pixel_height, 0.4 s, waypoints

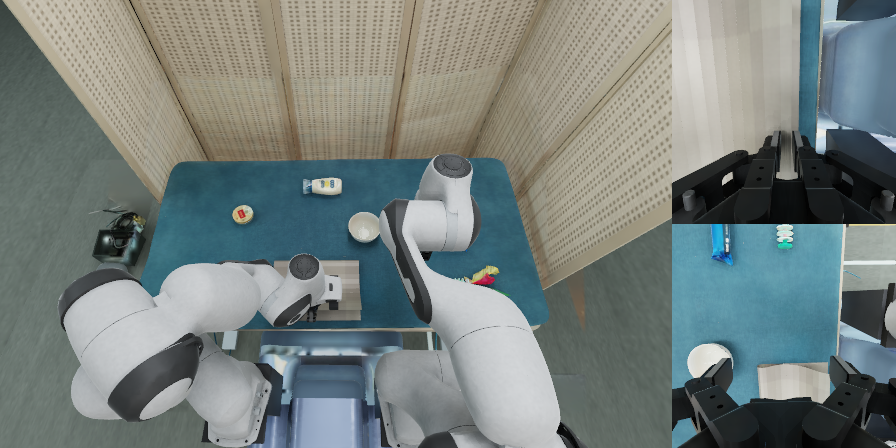R 207 834 423, 0 100 3, -1 3 -100, 85. L -82 1072 315, 0 100 0, 0 0 -100, 11. Camera 1166, -1 87 50, 100 1 0

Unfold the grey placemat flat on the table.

L309298154499467500489
